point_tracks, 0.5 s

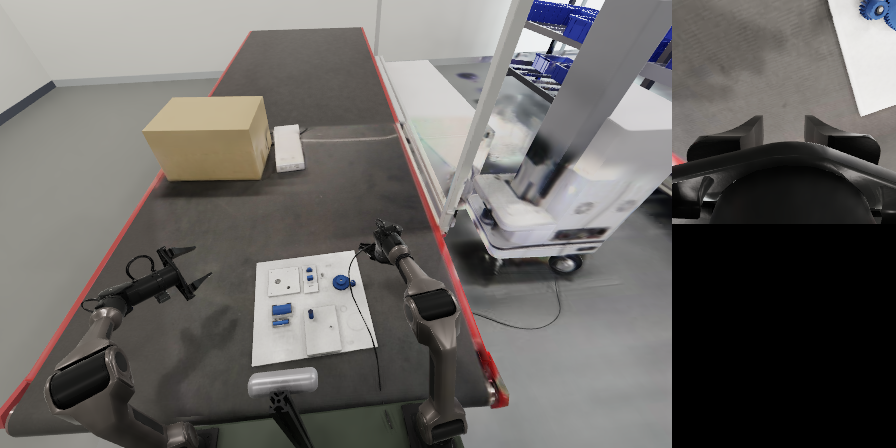R 163 122 1015, 7 44 90, -95 -24 20, 35. L -405 114 870, 55 -33 77, 53 84 -2, 85. Camera 925, -2 -69 -72
0: (386.0, 246.7, 0.907)
1: (391.2, 261.6, 1.010)
2: (375.5, 257.4, 1.020)
10: (157.9, 282.1, 0.778)
11: (208.4, 277.7, 0.869)
12: (189.7, 247.5, 0.872)

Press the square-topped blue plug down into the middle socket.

0: (392.1, 249.3, 0.911)
1: (397.1, 264.4, 1.011)
2: (381.5, 259.7, 1.024)
10: (158.0, 282.1, 0.778)
11: (208.5, 277.8, 0.869)
12: (189.7, 247.4, 0.872)
